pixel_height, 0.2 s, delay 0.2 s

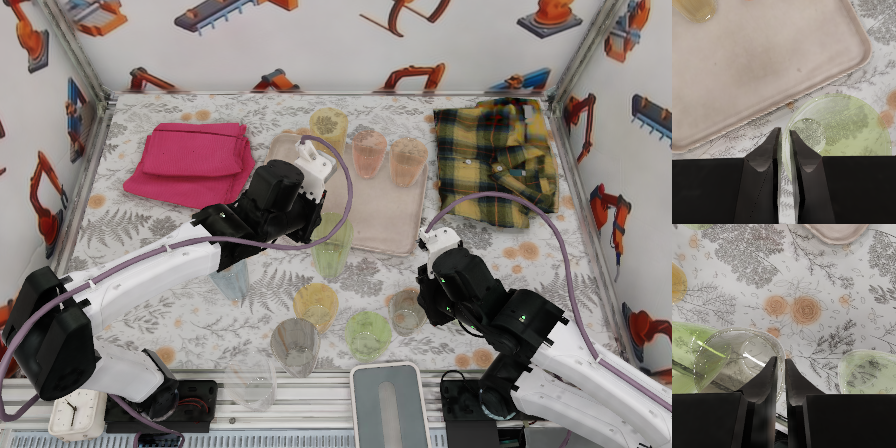R 165 839 325, -36 72 59, 89 9 44, 5. L -30 784 459, 51 59 62, 79 -5 -60, 6. Camera 960, 1 87 49, 100 -1 0

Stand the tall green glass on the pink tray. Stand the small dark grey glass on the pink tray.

R424296126500500501495 L315214188502500498494
